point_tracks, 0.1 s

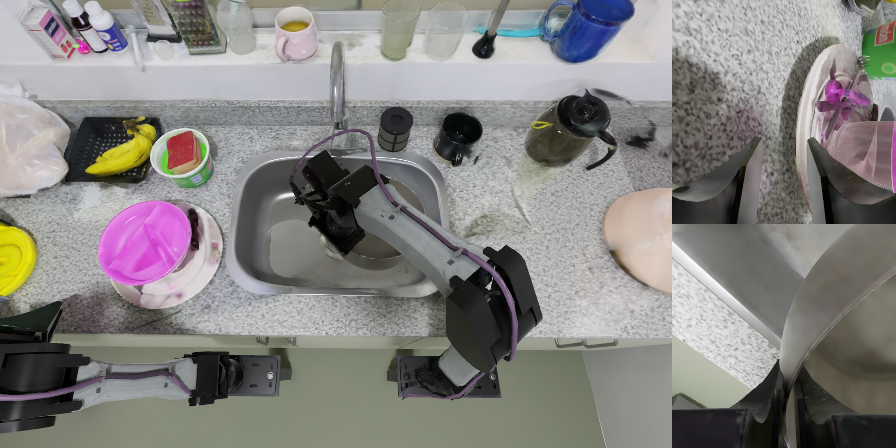R 15 54 745, -19 33 92, 69 -63 37, 6. L -589 181 727, -16 -68 72, 47 -69 -55, 28. Camera 978, -1 -40 -92
0: (357.1, 232.0, 0.634)
1: (339.0, 253.4, 0.740)
2: (347.1, 245.6, 0.750)
10: (25.4, 366.9, 0.641)
11: (53.2, 304.3, 0.713)
12: (52.7, 317.2, 0.740)

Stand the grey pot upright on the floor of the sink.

0: (334.4, 229.2, 0.636)
1: (322.4, 244.3, 0.748)
2: (329.0, 238.0, 0.754)
10: (25.4, 366.8, 0.641)
11: (53.3, 304.1, 0.713)
12: (52.8, 317.3, 0.740)
